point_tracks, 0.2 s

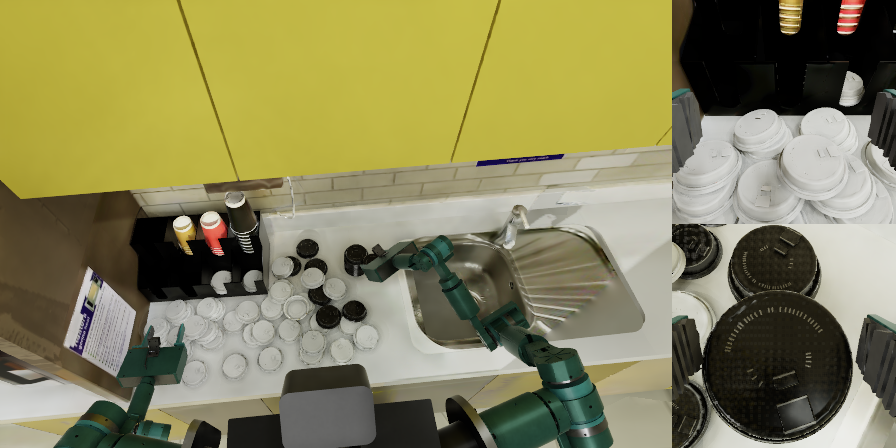R 121 118 1313, -33 7 94, 79 -52 32, 74. L -488 307 1176, -5 -57 82, 100 -6 2, 80. Camera 1300, -2 -57 -82
0: (390.7, 261.3, 1.200)
1: (362.4, 268.9, 1.298)
2: (384.5, 252.8, 1.328)
10: (153.7, 366.3, 1.078)
11: (184.2, 329.4, 1.177)
12: (149.3, 331.8, 1.175)

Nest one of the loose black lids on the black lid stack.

0: (390.9, 261.9, 1.201)
1: (362.9, 269.3, 1.300)
2: (384.5, 253.7, 1.329)
10: (153.7, 366.2, 1.078)
11: (184.2, 329.4, 1.177)
12: (149.3, 331.7, 1.175)
